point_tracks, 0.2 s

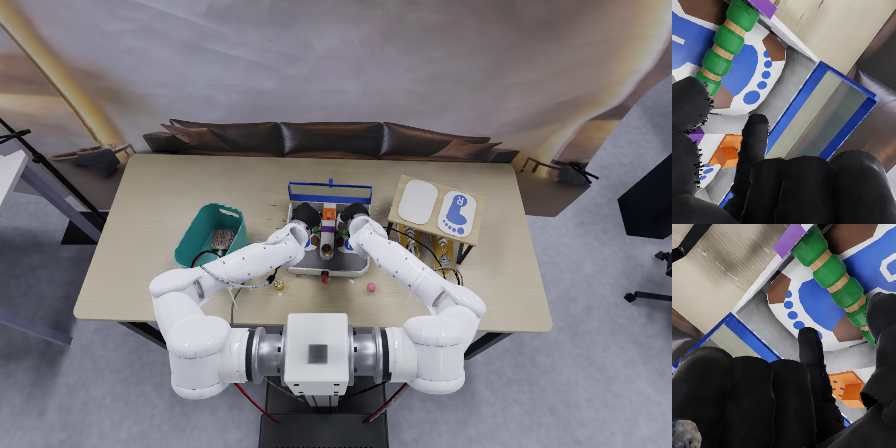R 64 10 1365, -1 49 87, -6 87 -49, 37, tips -48 -121 198, -27 -165 199, -42 -128 96, -29 -131 86, -8 -124 84. L -108 2 1344, -10 35 93, 28 -89 36, 34, tips -19 131 201, -12 169 187, -28 134 93, -16 135 89, 2 128 78. Camera 1279, 1 -49 -87
0: (356.1, 208.9, 1.261)
1: (354.5, 219.8, 1.379)
2: (354.0, 233.9, 1.351)
3: (-0.048, -0.121, 0.198)
4: (-0.027, -0.165, 0.199)
5: (-0.042, -0.128, 0.096)
6: (-0.029, -0.131, 0.086)
7: (-0.008, -0.124, 0.084)
10: (305.8, 211.6, 1.232)
11: (307.2, 217.7, 1.353)
12: (302.4, 231.5, 1.334)
13: (-0.019, 0.131, 0.201)
14: (-0.012, 0.169, 0.187)
15: (-0.028, 0.134, 0.093)
16: (-0.016, 0.135, 0.089)
17: (0.002, 0.128, 0.078)

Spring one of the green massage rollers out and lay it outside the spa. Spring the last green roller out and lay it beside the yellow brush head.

0: (356.1, 208.9, 1.261)
1: (354.5, 219.4, 1.380)
2: (354.0, 234.3, 1.350)
4: (-0.027, -0.164, 0.198)
10: (303.5, 208.7, 1.244)
11: (305.6, 216.6, 1.365)
12: (301.9, 231.0, 1.342)
